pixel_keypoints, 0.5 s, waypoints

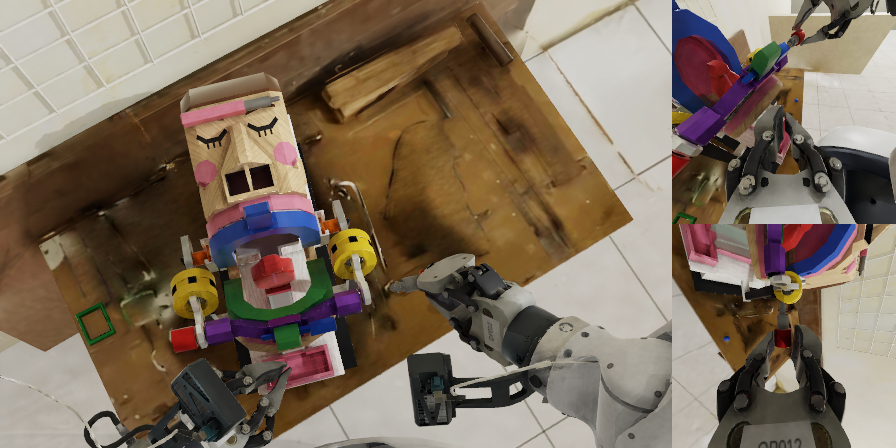R 100 58 895, -64 -38 67, -13 -81 -58, 23. L -52 150 914, 75 -57 33, 65 74 -19, 0. Camera 1114, 0 -26 -97

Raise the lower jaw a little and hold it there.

R677673506586606500584575509 L356834500456730500443708500
